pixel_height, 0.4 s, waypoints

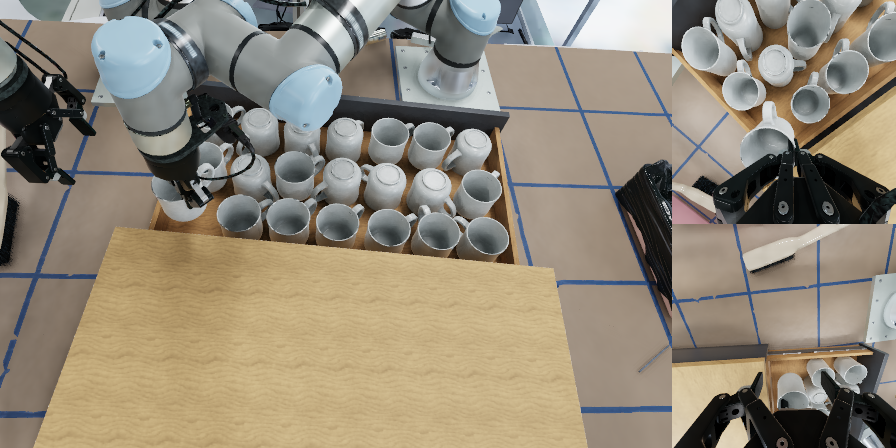R -353 556 416, 17 98 5, 10 -7 99, 87. L -198 629 394, -2 100 4, 71 4 -71, 5. Camera 795, 6 87 49, 100 -7 0

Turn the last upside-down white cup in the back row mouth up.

R081158239500500500501 L196211128501500500495
